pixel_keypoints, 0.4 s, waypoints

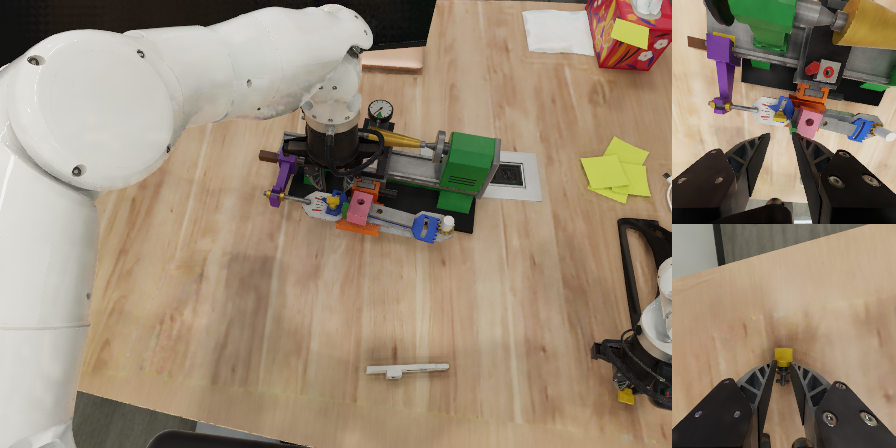R 466 254 739, 13 67 73, -95 -13 30, 16. L -4 -59 758, 3 55 84, 100 3 -5, 28. Camera 802, 0 -47 -88

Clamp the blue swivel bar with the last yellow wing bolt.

R800638469767704475754697467 L481363461507442463482457453
